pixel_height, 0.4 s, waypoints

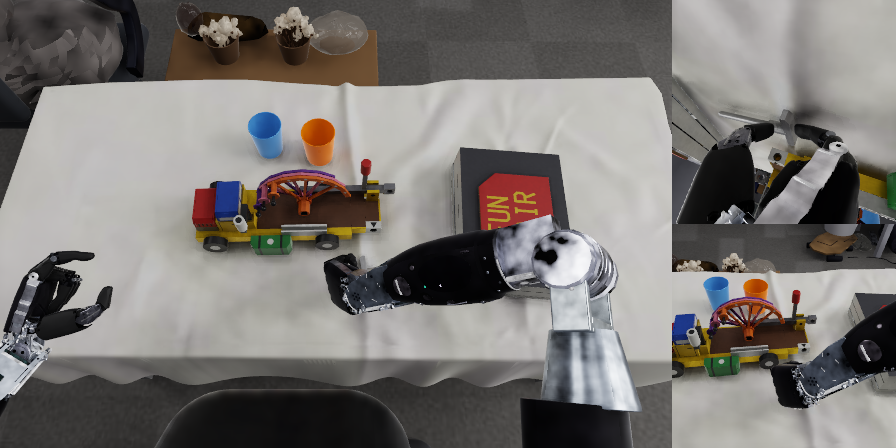R 54 752 236, 32 79 52, -94 34 5, 21, tips 28 20 143, 16 63 141, 2 26 75, -14 30 76, -32 34 79. L -334 603 199, 88 -14 46, -47 -40 79, 43, tips -16 16 142, -6 82 138, 6 33 70, 22 35 69, 39 39 69. Camera 772, 0 91 42, 100 0 0

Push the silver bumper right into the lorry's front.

R364284044500500500507t500500500i500500500m500500500 L097275169500500500507t500500500i500499500
